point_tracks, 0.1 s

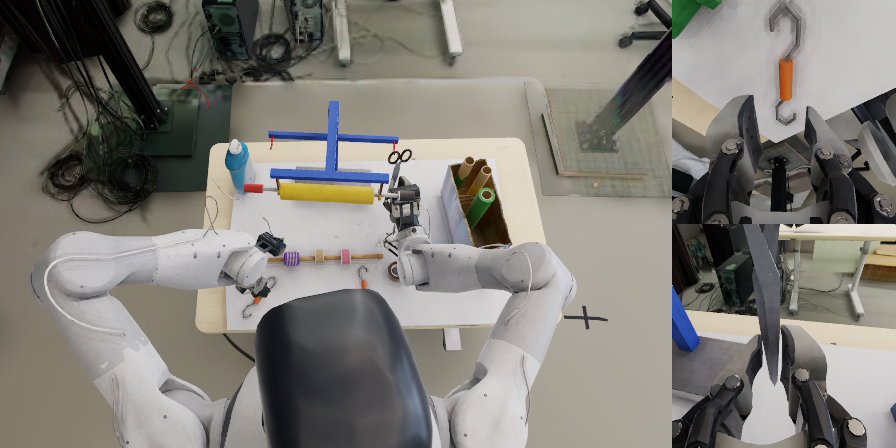R 156 -113 1222, -19 -90 39, 98 -18 8, 13. L -203 166 1179, 0 39 92, 83 51 -22, 34. Camera 1213, 1 -40 -92
0: (407.1, 221.9, 1.176)
1: (389.3, 181.9, 1.221)
2: (401.7, 179.8, 1.224)
10: (247.9, 275.9, 1.069)
11: (264.6, 295.5, 1.173)
12: (247.7, 283.8, 1.185)

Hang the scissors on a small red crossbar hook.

0: (407.2, 217.9, 1.180)
1: (392.0, 177.7, 1.226)
2: (399.4, 176.4, 1.227)
10: (247.9, 275.8, 1.069)
11: (264.6, 295.5, 1.173)
12: (247.7, 283.8, 1.185)
